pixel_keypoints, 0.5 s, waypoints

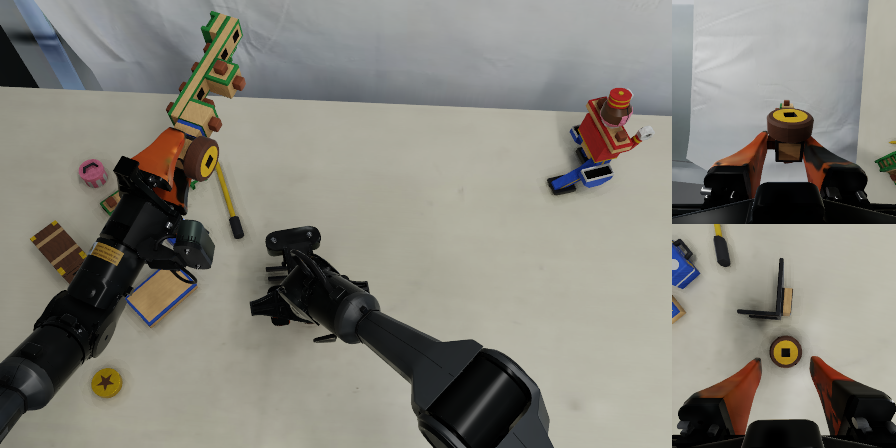R -39 117 988, -4 21 98, 98 -16 8, 65. L -182 -85 776, 39 -85 36, 5 40 91, 42. Camera 989, 0 -46 -89

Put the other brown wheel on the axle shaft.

R475610543447630538504614538 L295523500348398476343385526
